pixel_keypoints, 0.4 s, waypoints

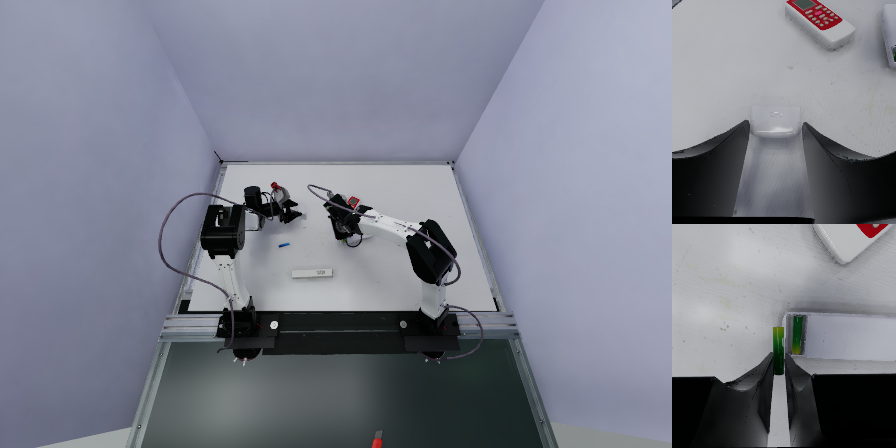R 16 41 1022, -20 5 98, 95 -25 21, 9. L -159 -63 1092, 88 -24 40, 42 79 -44, 48. Camera 957, 1 -52 -85

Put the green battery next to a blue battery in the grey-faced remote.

R512518507504519509508517505 L434487500464485502460470497
